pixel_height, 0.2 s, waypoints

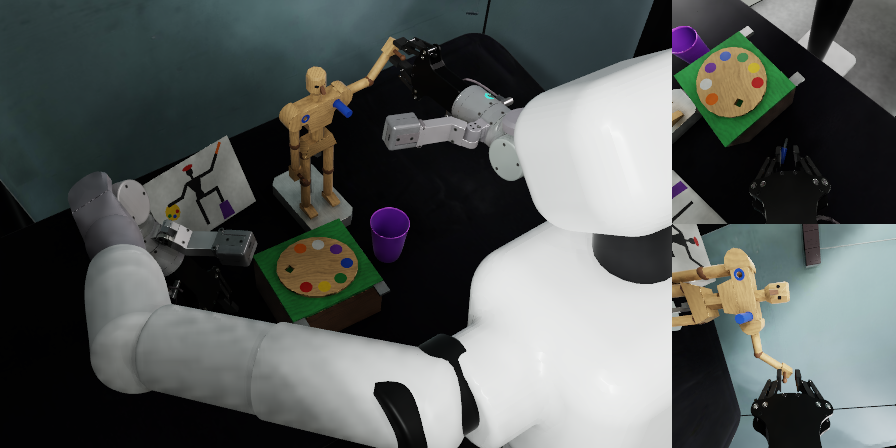R 102 817 972, -61 2 80, 7 -99 8, 24. L -158 1072 670, 50 86 -9, -19 1 -98, 25. Camera 1118, 1 79 62, 100 -1 0

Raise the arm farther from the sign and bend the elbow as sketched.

R409059301500500500501 L232320033500496500501
